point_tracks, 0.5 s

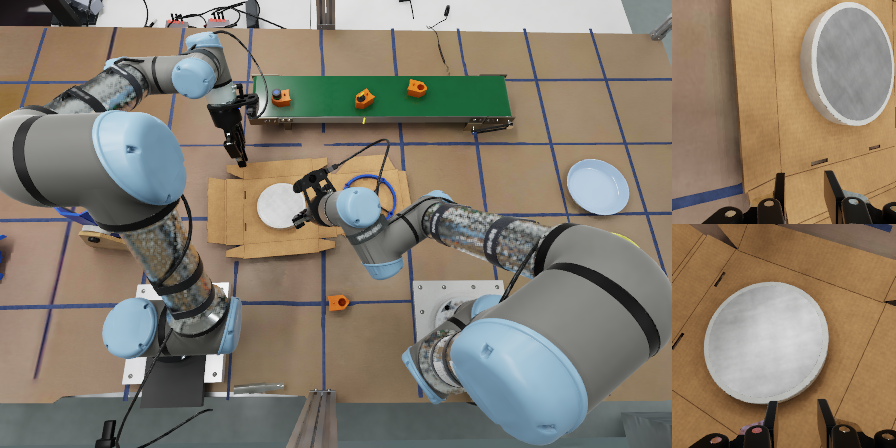R -75 -33 955, -36 -1 93, 81 -50 31, 30. L -266 -181 1014, 15 76 63, 5 63 -77, 30. Camera 987, 1 -31 -95
0: (322.3, 210.4, 0.843)
1: (300.0, 216.3, 0.947)
2: (315.6, 207.3, 0.963)
10: (228.3, 120.7, 0.938)
11: (241.4, 164.9, 0.995)
12: (244.1, 156.1, 1.034)

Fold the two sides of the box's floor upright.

0: (306.9, 241.6, 0.827)
1: (292.3, 228.9, 0.937)
2: (309.8, 235.3, 0.950)
10: (235.2, 110.7, 0.963)
11: (242.6, 156.1, 1.006)
12: (245.0, 149.9, 1.048)
